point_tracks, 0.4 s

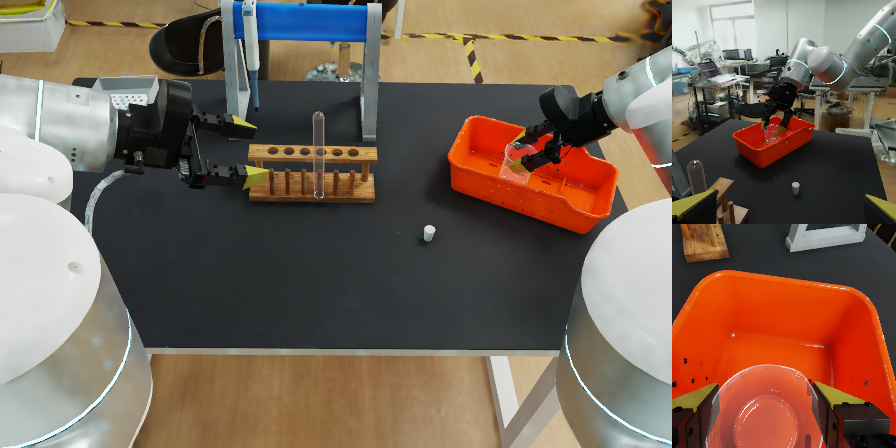R 341 -130 1082, -63 33 70, 30 -73 62, 62. L -116 -99 794, 88 6 46, 27 74 -62, 84. Camera 820, 2 -64 -77
0: (575.0, 126.5, 0.998)
1: (514.2, 169.8, 1.057)
2: (518.7, 141.4, 1.107)
10: (164.3, 142.1, 0.739)
11: (259.9, 178.7, 0.762)
12: (246.2, 129.0, 0.826)

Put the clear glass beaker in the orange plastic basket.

0: (574.2, 128.2, 1.001)
1: (514.0, 168.7, 1.064)
2: (517.7, 145.5, 1.106)
10: (164.3, 142.0, 0.739)
11: (259.9, 178.8, 0.762)
12: (246.1, 128.8, 0.826)
